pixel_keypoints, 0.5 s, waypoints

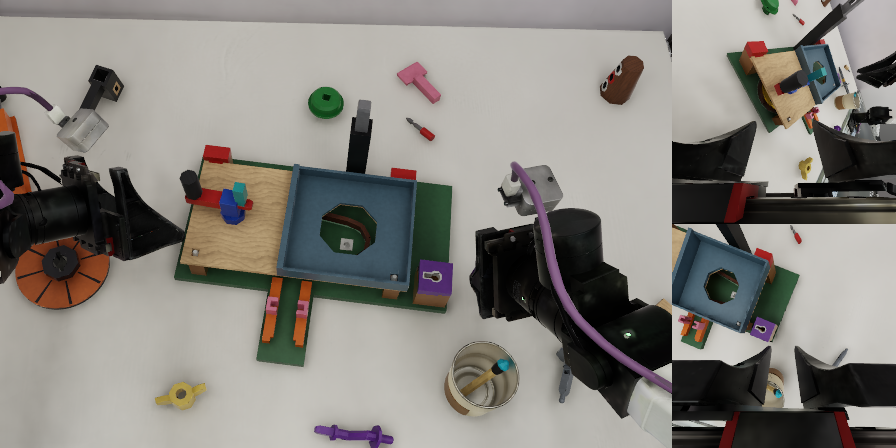R 182 57 806, -25 -34 91, 96 -19 20, 38. L -220 0 839, 75 -21 63, 66 17 -73, 91. Camera 863, 4 -44 -90

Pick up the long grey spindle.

R747755559714655561763682538 L221533500343512498299488502
